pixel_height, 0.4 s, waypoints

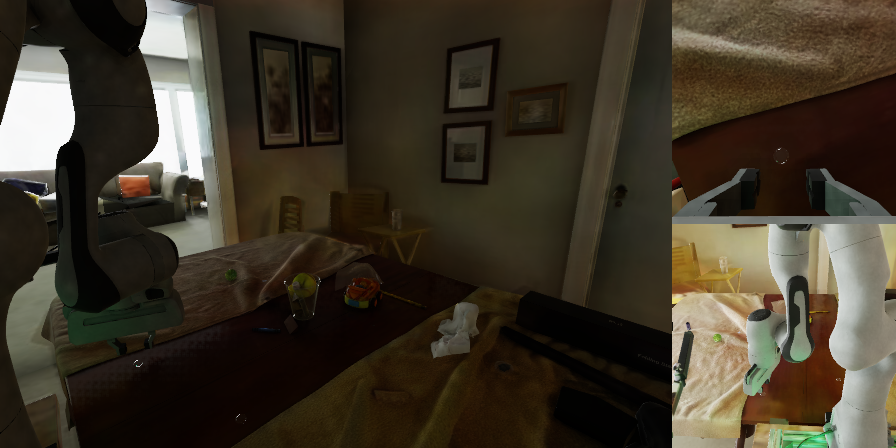R -422 431 591, 1 100 1, 93 -1 36, 35. Camera 480, 0 27 96, 100 0 0

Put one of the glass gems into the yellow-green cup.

R137356021498499501501
